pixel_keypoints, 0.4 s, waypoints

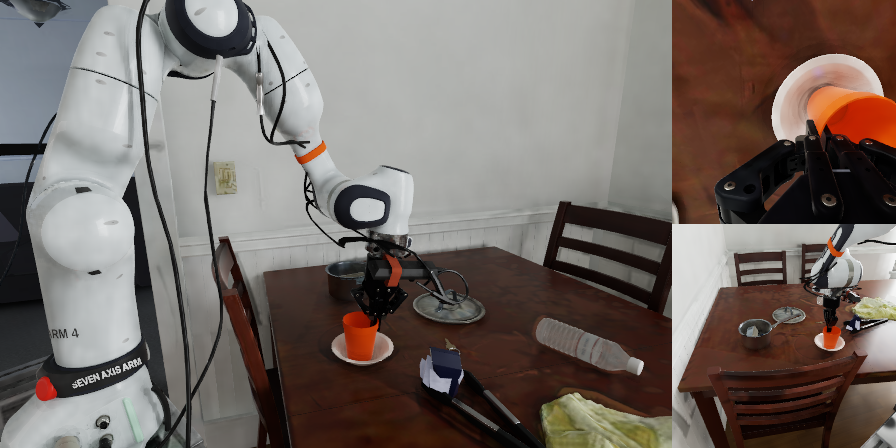R 88 226 841, -10 98 19, -96 -5 -27, 7. Camera 494, -3 -97 -23

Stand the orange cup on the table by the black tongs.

R550550503547626502538626504
